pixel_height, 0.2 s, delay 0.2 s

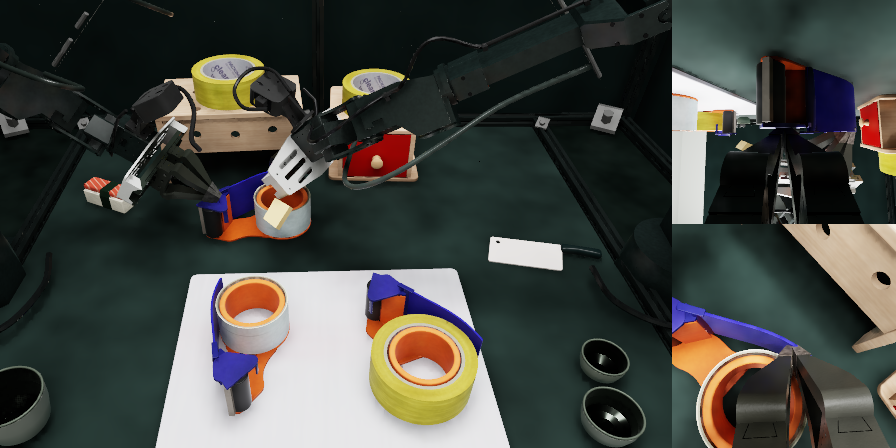R -78 448 663, -57 67 47, 51 -15 84, 0. L -164 442 603, 85 50 -14, 17 -1 99, 0. Camera 510, 1 63 77, 100 -2 0

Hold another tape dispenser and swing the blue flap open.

R259165057500500500500 L209199059499500503500
